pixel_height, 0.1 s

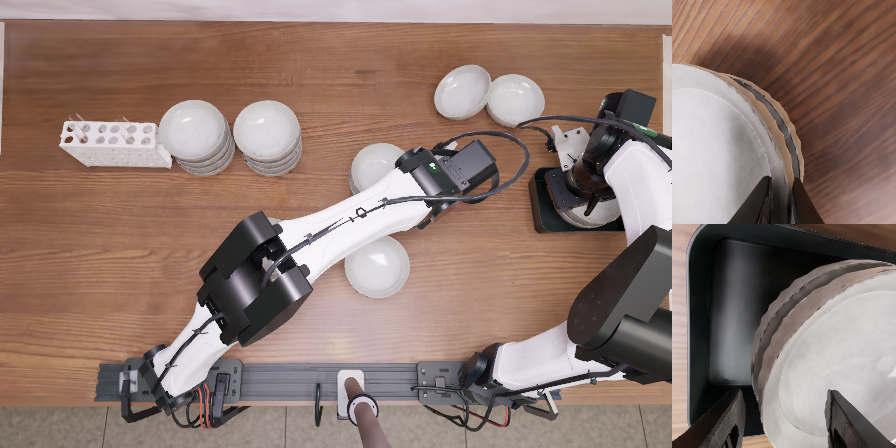R 428 700 258, 29 95 7, 93 -30 20, 39. L 129 706 267, -1 91 41, 71 30 -64, 10. Camera 785, 1 96 28, 100 -1 0

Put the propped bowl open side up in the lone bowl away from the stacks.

R567199075499500502499 L403193075500500500490
